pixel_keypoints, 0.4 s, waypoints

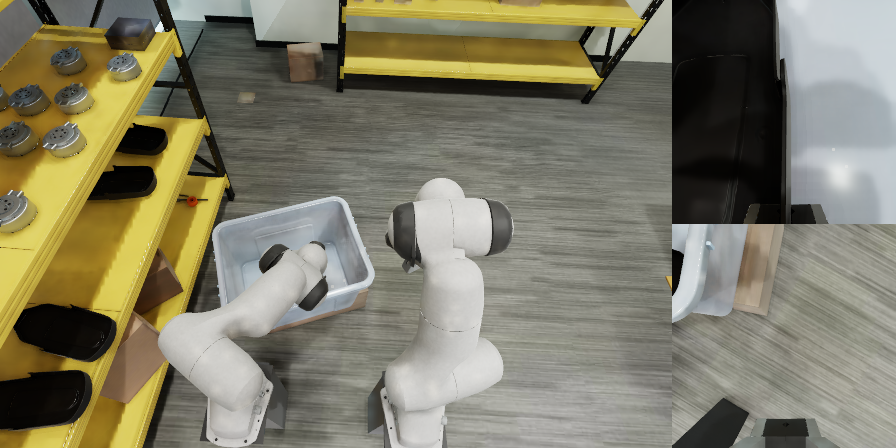R 315 138 1259, -2 55 84, 88 -38 27, 0. L -149 258 1630, -27 60 76, -24 -80 55, 5. Camera 1559, 2 -55 -84

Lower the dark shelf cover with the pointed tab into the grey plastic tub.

R597534500586561499592556501 L473564499467576503469591495
